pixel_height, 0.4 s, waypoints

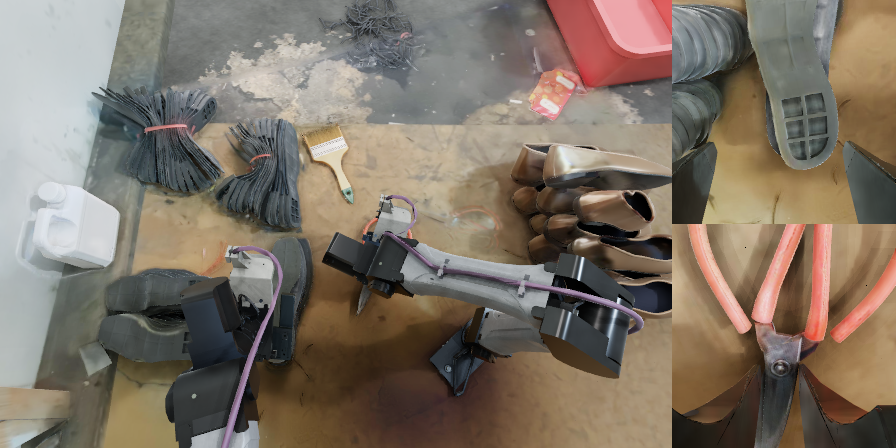R 84 787 168, 9 90 42, 97 1 -23, 23. L -128 660 43, 5 88 48, 100 -1 -8, 77. Camera 821, 0 95 33, 100 0 0

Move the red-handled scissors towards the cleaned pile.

R376270024500494498477 L260327161500500500501
